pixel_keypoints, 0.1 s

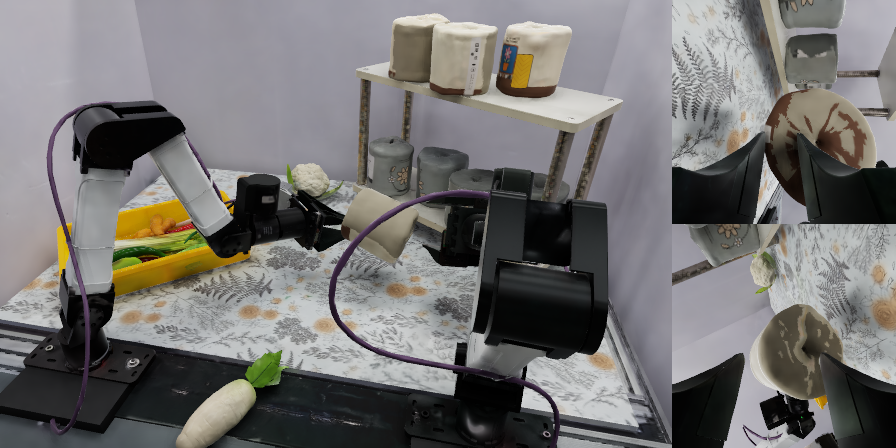R 179 2 849, -21 -7 98, -10 99 5, 74. L 17 4 930, 80 -14 59, 23 -83 -51, 31. Camera 597, 0 -86 -52

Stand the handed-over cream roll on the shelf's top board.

R617506523591456518584535521 L457517500510497509507510492
